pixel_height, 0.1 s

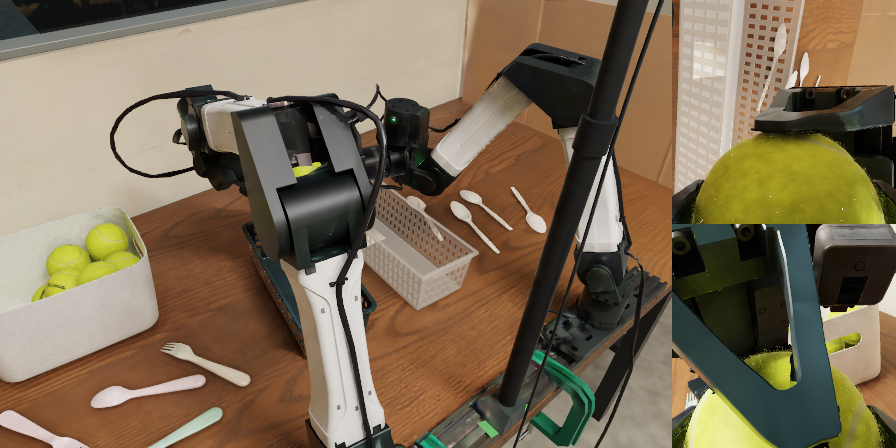R -51 438 710, -93 -2 -38, -37 25 89, 65. L -51 437 712, 61 51 61, 33 -86 40, 65. Camera 655, 0 60 80, 100 -1 0

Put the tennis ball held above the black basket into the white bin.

R302176217500500500527 L302174219501500500459
